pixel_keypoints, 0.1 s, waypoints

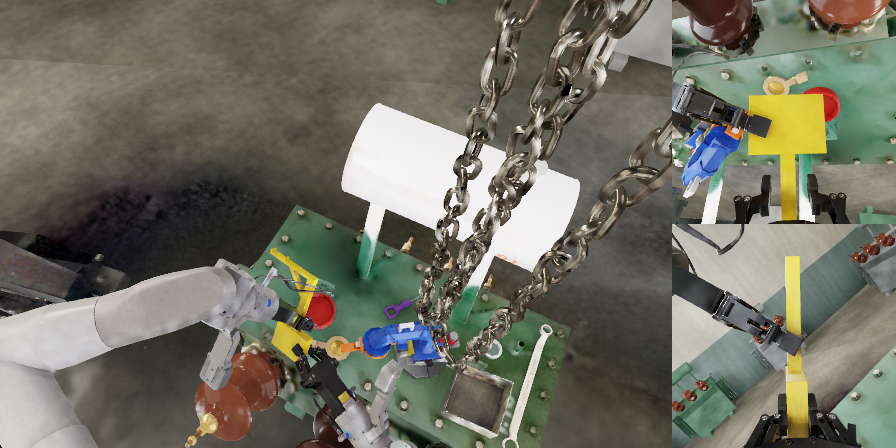R -62 239 913, -61 -74 28, 56 -16 81, 18. L -73 171 894, 33 30 90, -77 -46 44, 35. Camera 1107, 0 -52 -86

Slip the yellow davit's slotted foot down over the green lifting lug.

R506766501464689509472683493 L434625507452626507475651504
